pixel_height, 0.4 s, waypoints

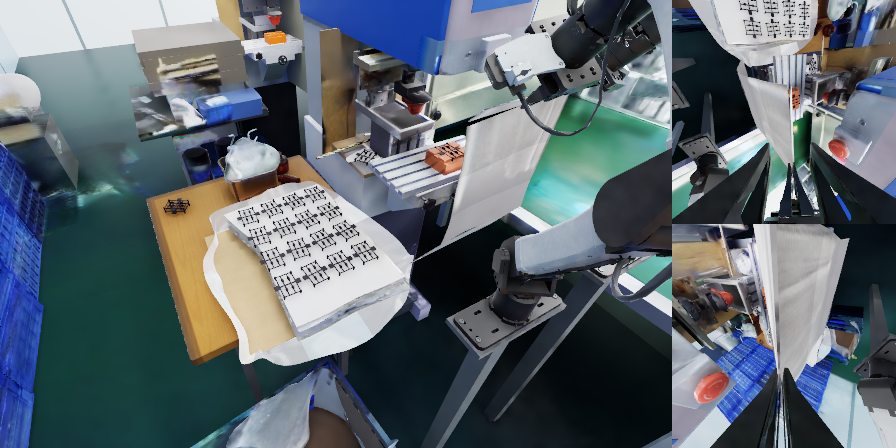R 388 246 627, -52 79 33, 37 55 -74, 7. L 286 205 535, -14 81 57, -35 -58 74, 42. Camera 690, 0 67 74, 100 0 0

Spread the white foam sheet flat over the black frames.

R551093445500500500493 L514101463500498499495
